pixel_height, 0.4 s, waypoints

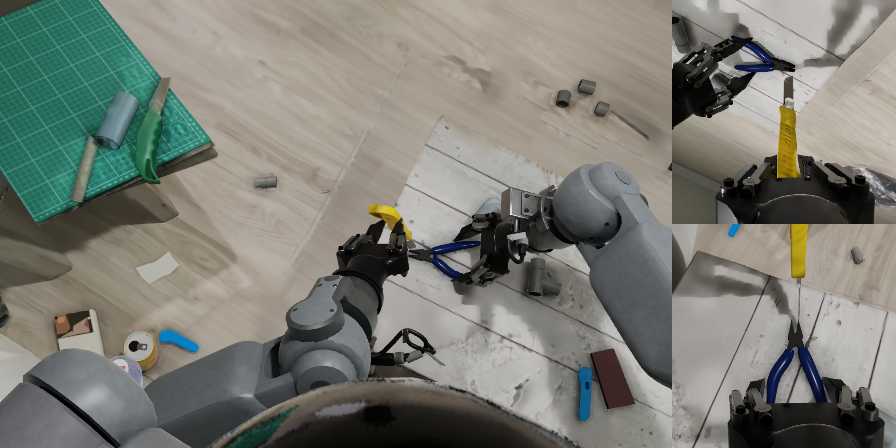R 193 1017 339, -42 91 6, 11 -1 99, 66. L 78 868 342, 31 60 74, -93 34 11, 22. Camera 1029, 0 93 37, 100 0 0

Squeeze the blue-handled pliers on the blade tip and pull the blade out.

R457263007499500499508 L390226153499499500478
